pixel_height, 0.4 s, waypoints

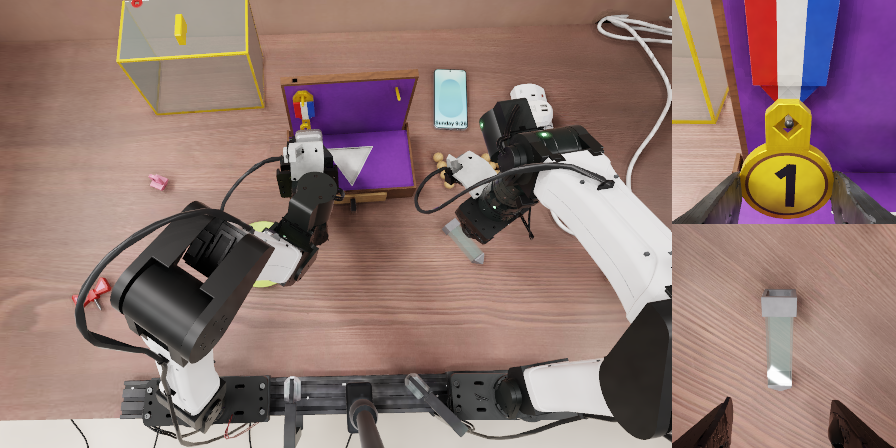R 234 677 216, -1 100 -1, 81 1 59, 43. L -57 686 366, -7 27 96, 100 0 7, 43. Camera 785, -1 95 30, 100 1 0

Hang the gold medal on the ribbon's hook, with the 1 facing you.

R478223108500500500501 L310147096500501501490
